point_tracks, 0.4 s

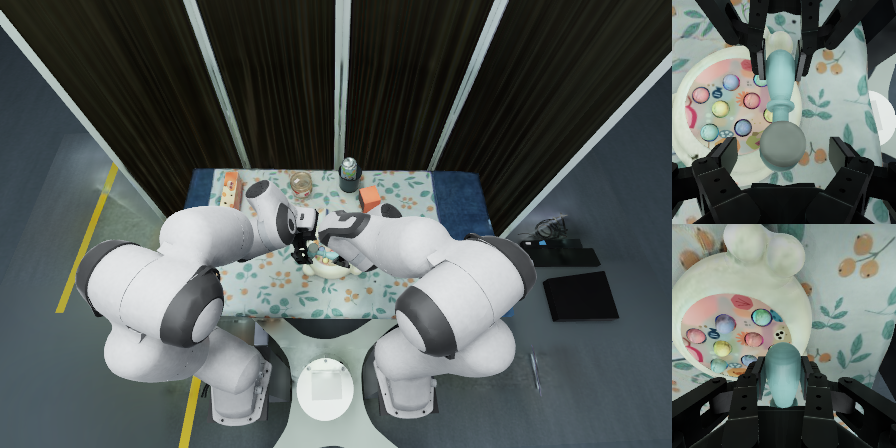R 7 103 1160, -41 39 83, -13 87 -47, 29. L -80 84 1143, 36 53 77, -12 84 -53, 78. Camera 1191, 1 -48 -88
0: (354.8, 242.9, 1.060)
1: (339.1, 248.8, 1.171)
2: (337.2, 262.4, 1.148)
10: (294.5, 231.0, 1.051)
11: (309.0, 263.7, 1.118)
12: (313.6, 237.0, 1.169)

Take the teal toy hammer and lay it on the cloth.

0: (362.9, 241.2, 1.063)
1: (346.0, 251.1, 1.167)
2: (345.3, 256.6, 1.158)
10: (277.4, 222.7, 1.002)
11: (293.3, 258.4, 1.067)
12: (298.9, 228.8, 1.123)
